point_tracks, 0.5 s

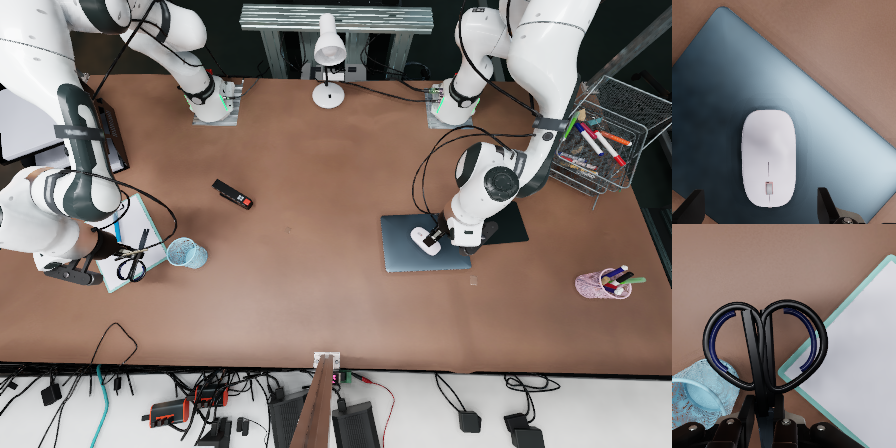R -603 92 784, 1 30 95, -97 -21 8, 18. L 322 30 840, 0 32 95, -74 63 -22, 81. Camera 931, 0 -32 -95
0: (102.1, 245.9, 0.669)
1: (142.5, 256.0, 0.782)
2: (130.9, 253.1, 0.785)
10: (451.0, 221.1, 0.726)
11: (425.0, 243.5, 0.829)
12: (445.5, 223.5, 0.850)

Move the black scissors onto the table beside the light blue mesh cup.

0: (140.9, 269.8, 0.776)
1: (168.6, 275.8, 0.889)
2: (163.1, 274.6, 0.891)
10: (450.9, 221.2, 0.726)
11: (424.9, 243.6, 0.829)
12: (445.6, 223.5, 0.851)
